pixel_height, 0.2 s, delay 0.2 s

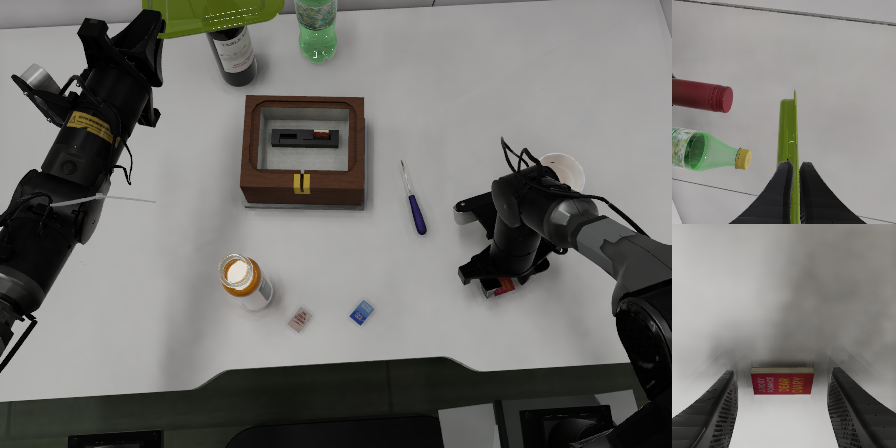R 244 846 142, 11 94 -31, 94 0 33, 47. L -195 538 360, 26 13 96, -8 -98 15, 3. Camera 862, 0 97 26, 100 0 0

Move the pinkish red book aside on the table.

R508284033503490499501 L149025325500500500497
